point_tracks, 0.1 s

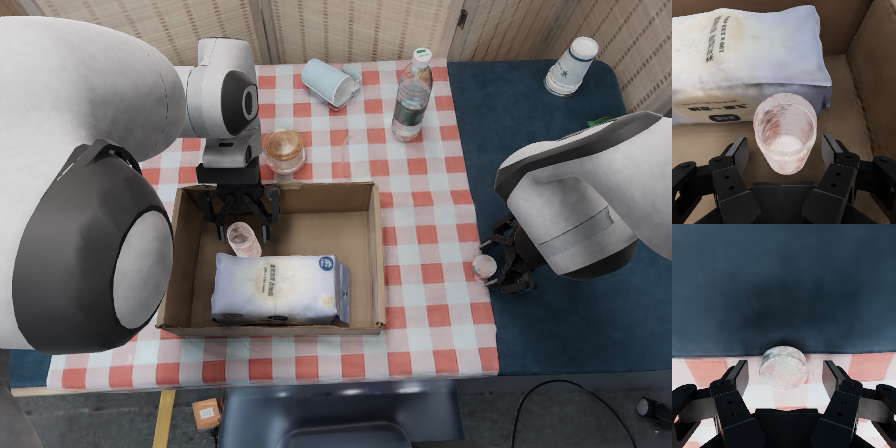R 286 76 801, -34 38 86, -1 91 -40, 64. L -166 21 787, 0 90 44, -100 0 0, 65. Camera 792, -1 -40 -92
0: (537.6, 242.9, 0.697)
1: (486.7, 243.8, 0.817)
2: (493.0, 286.8, 0.784)
10: (238.3, 173.4, 0.734)
11: (221.7, 235.7, 0.787)
12: (268.3, 235.6, 0.787)

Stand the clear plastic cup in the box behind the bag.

0: (545.7, 236.4, 0.670)
1: (491.6, 237.7, 0.790)
2: (498.4, 283.2, 0.756)
10: (235.4, 160.2, 0.712)
11: (218.7, 225.4, 0.765)
12: (267.0, 225.0, 0.765)
